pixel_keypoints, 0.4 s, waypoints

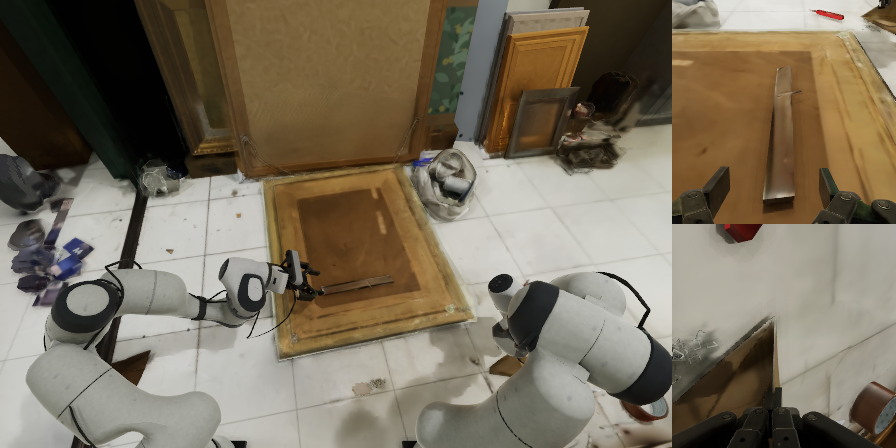R 657 394 1104, 58 65 49, 81 -42 -41, 2. L -57 212 1189, 79 23 56, 21 77 -61, 76. Camera 1165, 1 -62 -79

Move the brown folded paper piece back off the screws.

R691640503701669501705668504 L455581500487604503482573497
